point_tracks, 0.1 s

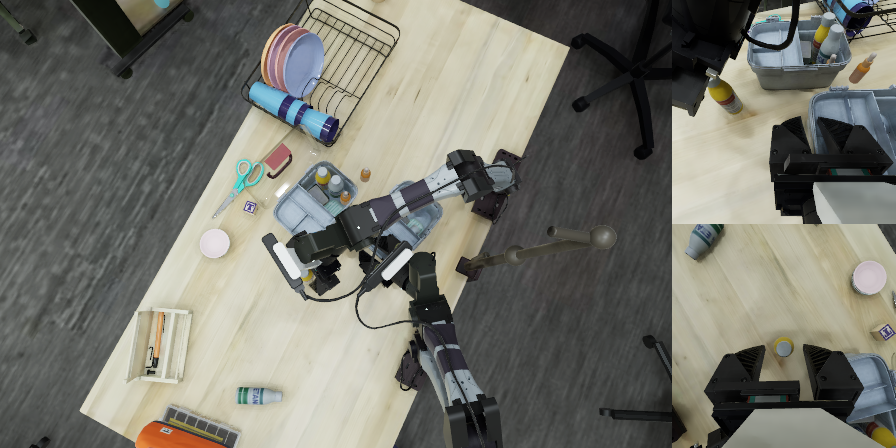R -82 118 1120, -47 47 75, -56 -81 15, 65. L 83 58 1163, -61 -50 62, 71 -69 15, 30. Camera 1244, -1 -19 -98
0: (324.9, 251.8, 1.030)
1: (312.3, 286.8, 1.114)
2: (293.2, 257.9, 1.127)
10: (401.3, 273.2, 1.089)
11: (375.5, 239.9, 1.167)
12: (361.7, 253.5, 1.160)

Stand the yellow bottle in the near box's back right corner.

0: (325.6, 251.3, 1.038)
1: (313.8, 286.0, 1.123)
2: (294.9, 257.4, 1.136)
10: (401.5, 272.6, 1.089)
11: (375.9, 238.8, 1.166)
12: (362.2, 252.2, 1.160)
